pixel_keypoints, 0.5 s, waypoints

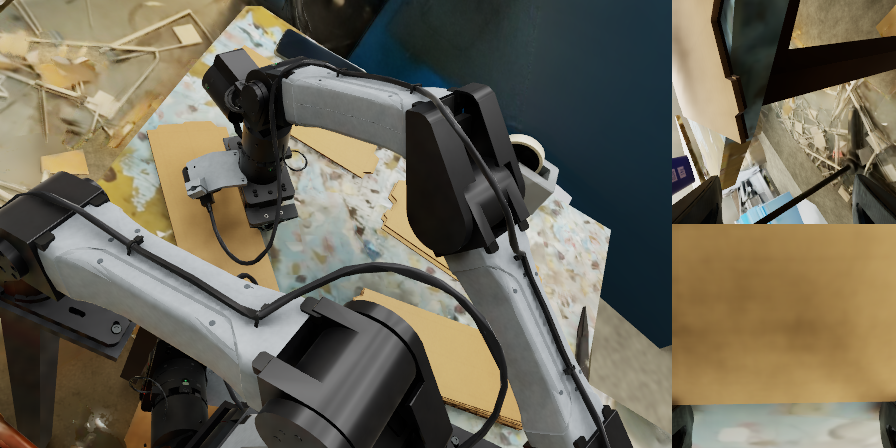R -115 -38 867, -19 43 88, -32 -87 36, 94. L -197 132 741, -25 -45 86, -31 87 37, 64. Camera 726, 39 -47 -79

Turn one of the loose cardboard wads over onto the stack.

R390401467391524464378424470 L345760500336697499350619501
